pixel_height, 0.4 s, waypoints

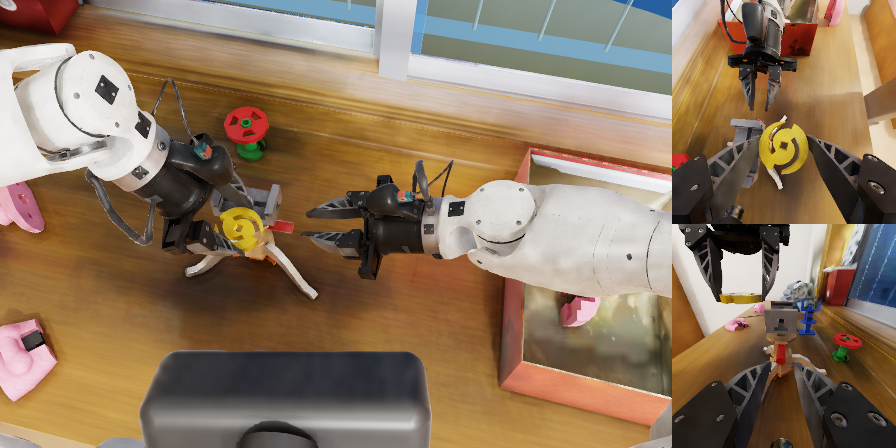R -32 742 409, -93 31 19, 19 -1 98, 30. L -126 667 369, 51 86 -6, -12 0 -99, 58. Camera 854, -1 87 49, 100 1 0

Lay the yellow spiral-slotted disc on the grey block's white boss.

R317228112500500500501 L240199199500488500459
